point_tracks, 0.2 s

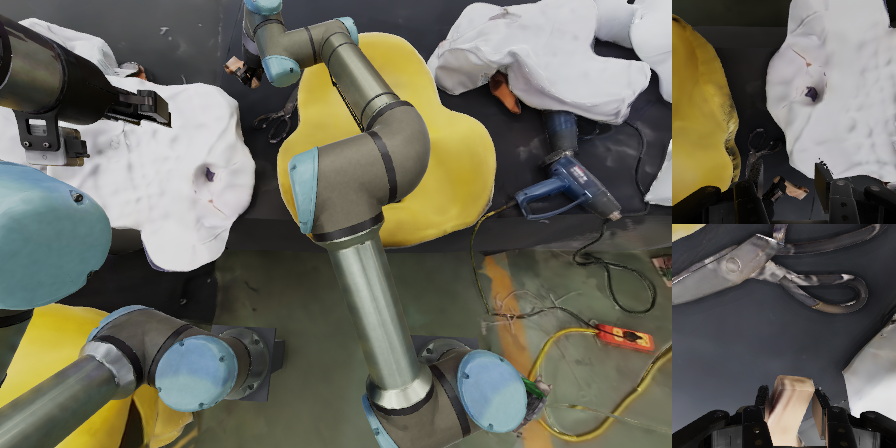R -258 -449 874, -36 8 93, -64 70 -31, 38. L -292 -166 440, 3 -12 99, -100 -4 2, 45. Camera 750, -2 -37 -93
0: (256.6, 54.6, 0.762)
1: (259.7, 74.4, 0.883)
2: (246.1, 84.6, 0.865)
10: (76.9, 90.6, 0.321)
11: (128.6, 117.2, 0.441)
12: (169.6, 118.6, 0.440)

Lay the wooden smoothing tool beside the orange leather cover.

0: (260.1, 68.9, 0.803)
1: (258.5, 89.1, 0.918)
2: (253.9, 92.6, 0.912)
10: (76.6, 90.4, 0.321)
11: (128.7, 117.1, 0.441)
12: (169.3, 118.5, 0.439)
